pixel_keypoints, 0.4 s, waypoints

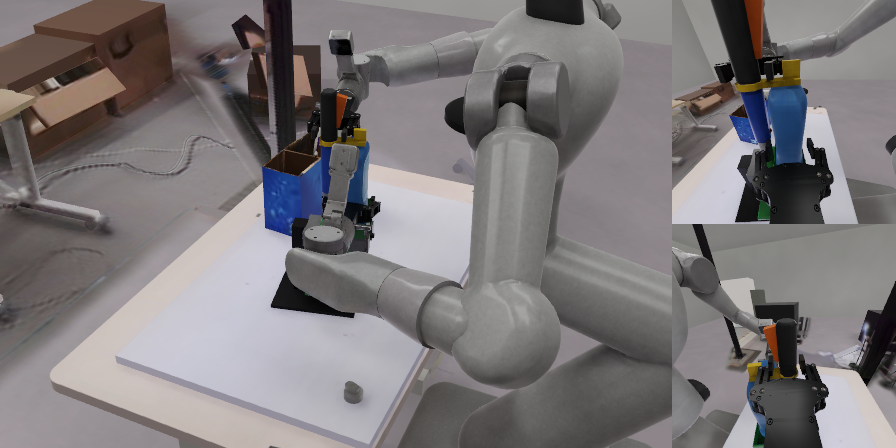R -10 -163 1325, -19 53 -83, -98 -11 16, 46. L 30 -42 1361, 19 -37 91, 98 11 -16, 64. Camera 935, 0 -84 -54

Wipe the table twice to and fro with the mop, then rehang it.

R511318511516360511477354513 L501510484539475484490468485
